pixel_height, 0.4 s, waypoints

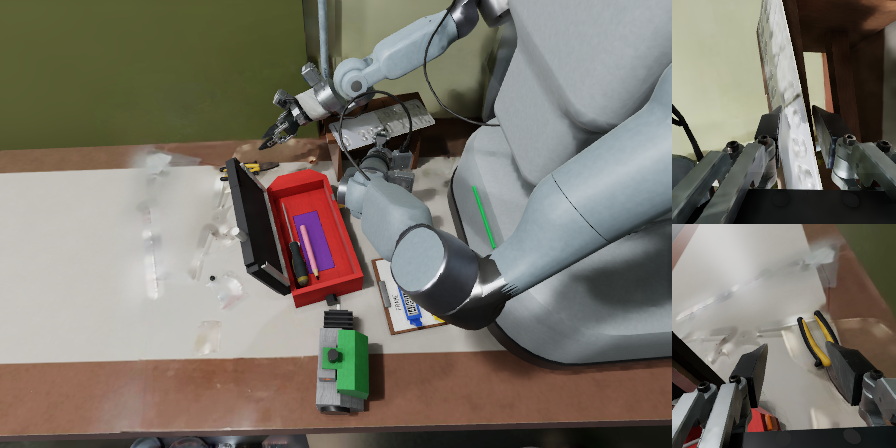R -206 761 758, -81 57 -12, 1 23 97, 52. L 116 738 756, 21 33 92, -7 94 -32, 26. Camera 911, -1 84 54, 100 1 0

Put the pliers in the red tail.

R254157062528469471506 L384135173500500500474
